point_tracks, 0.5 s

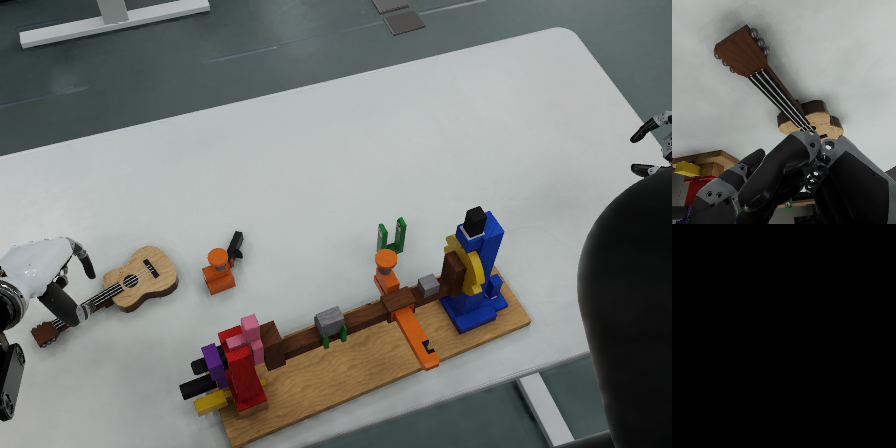R 357 -84 861, -98 -11 17, 17 -91 39, 32, tips -46 122 179, -51 176 197, -52 124 145, -72 130 134, -91 136 124. L -310 84 914, 59 31 74, -18 -85 50, 35, tips 51 109 185, 55 180 196, 55 125 144, 76 130 135, 96 133 126. Camera 858, 0 -58 -82
0: (743.8, 163.3, 0.840)
1: (635.3, 172.7, 0.851)
2: (635.6, 135.2, 0.871)
3: (-0.046, 0.122, 0.179)
4: (-0.051, 0.176, 0.197)
5: (-0.052, 0.124, 0.145)
6: (-0.072, 0.130, 0.134)
7: (-0.091, 0.136, 0.124)
10: (2.1, 265.3, 0.825)
11: (90.7, 271.3, 0.927)
12: (91.2, 310.4, 0.900)
13: (0.051, 0.109, 0.185)
14: (0.055, 0.180, 0.196)
15: (0.055, 0.125, 0.144)
16: (0.076, 0.130, 0.135)
17: (0.096, 0.133, 0.126)

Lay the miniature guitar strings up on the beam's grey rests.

0: (743.8, 163.5, 0.840)
1: (635.3, 174.4, 0.850)
2: (635.7, 133.9, 0.872)
4: (-0.051, 0.175, 0.197)
10: (-9.3, 270.0, 0.826)
11: (80.1, 271.3, 0.931)
12: (82.9, 313.7, 0.901)
